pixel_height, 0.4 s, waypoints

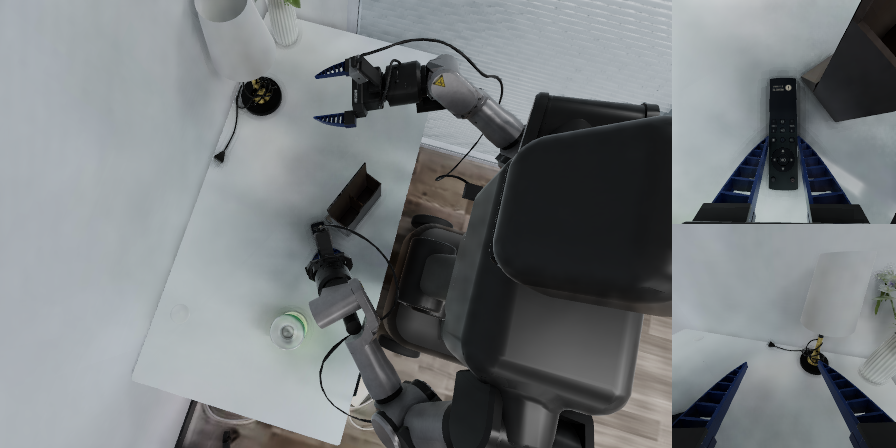R -38 775 441, -96 28 1, 2 1 100, 102. L -30 1009 83, -14 88 45, 96 0 29, 40. Camera 1027, 0 99 17, 100 0 0

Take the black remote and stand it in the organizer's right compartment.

R322107258500500500480 L326253046500499500460
